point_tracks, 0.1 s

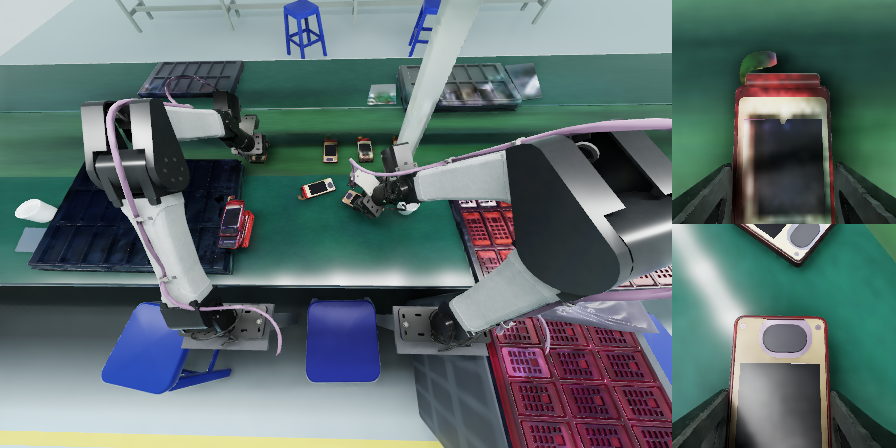R 75 -71 608, -49 6 87, 55 -76 36, 54. L -287 -272 718, 5 -12 99, 100 1 -5, 54. Camera 558, -2 -42 -91
0: (387.6, 194.0, 0.504)
1: (354.0, 210.1, 0.595)
2: (365.9, 193.2, 0.622)
10: (241.0, 140.2, 0.599)
11: (268.1, 150.2, 0.716)
12: (248.6, 150.3, 0.720)

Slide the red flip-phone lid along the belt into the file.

0: (384.2, 193.0, 0.513)
1: (351.5, 206.6, 0.603)
2: (360.2, 193.0, 0.624)
10: (242.4, 139.4, 0.601)
11: (266.4, 148.3, 0.719)
12: (250.8, 148.4, 0.720)
